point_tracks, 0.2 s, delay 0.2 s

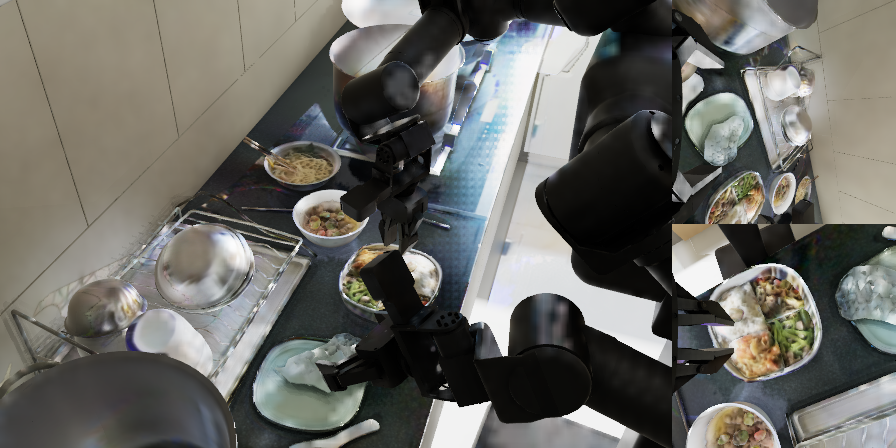R 111 33 1226, 1 76 65, -69 -46 56, 28. L 11 158 897, -60 7 80, 68 -48 56, 107. Camera 913, -1 -76 -64
0: (401.1, 189.1, 1.148)
1: (407.6, 248.4, 1.212)
2: (387.8, 235.7, 1.239)
10: (406.7, 350.9, 0.801)
11: (375.5, 316.9, 0.932)
12: (311.0, 372.1, 0.862)

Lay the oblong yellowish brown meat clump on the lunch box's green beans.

0: (389.1, 183.7, 1.159)
1: (396.5, 242.4, 1.224)
2: (376.1, 230.6, 1.249)
